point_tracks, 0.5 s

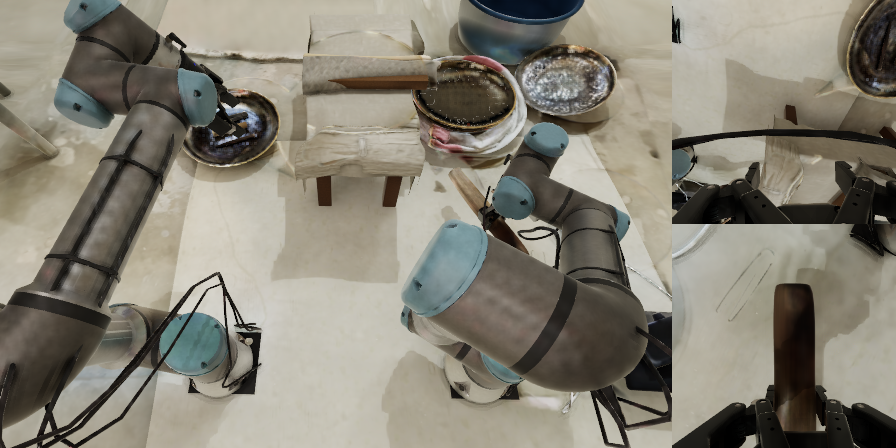R 407 -7 1016, 1 50 86, -90 39 -22, 44. L -202 -219 817, 52 30 80, -26 -84 48, 82. Camera 986, -1 -50 -87
0: (510.8, 195.0, 0.912)
1: (503.3, 216.5, 1.023)
2: (483.2, 226.0, 1.009)
10: (191.8, 85.2, 0.722)
11: (235.6, 101.9, 0.842)
12: (242.3, 136.6, 0.793)

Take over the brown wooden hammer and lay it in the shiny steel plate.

0: (531.0, 191.4, 0.735)
1: (510.1, 219.9, 0.843)
2: (505.2, 227.8, 0.834)
10: (191.9, 85.3, 0.722)
11: (235.6, 102.0, 0.843)
12: (242.4, 136.7, 0.793)
